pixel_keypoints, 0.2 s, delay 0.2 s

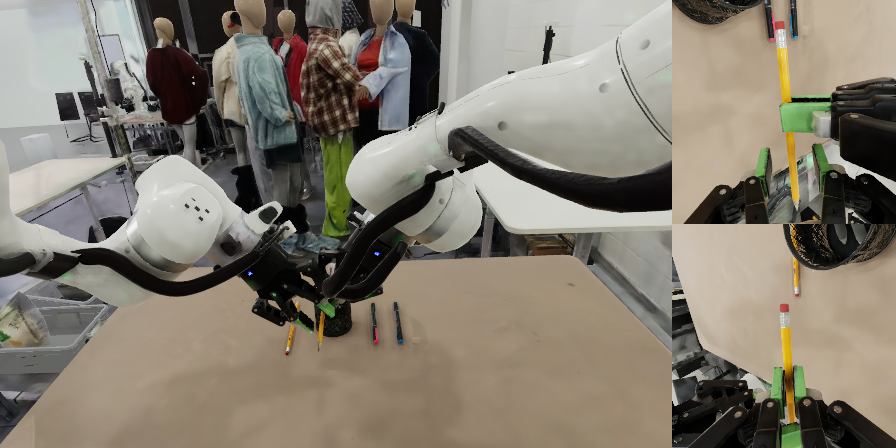R -16 137 697, -55 74 38, 83 52 21, 6. L -29 157 659, 67 69 29, 74 -59 -32, 37. Camera 579, -7 -90 -43

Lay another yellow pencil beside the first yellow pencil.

R530543500486610501496619499 L433572502489637511480646493
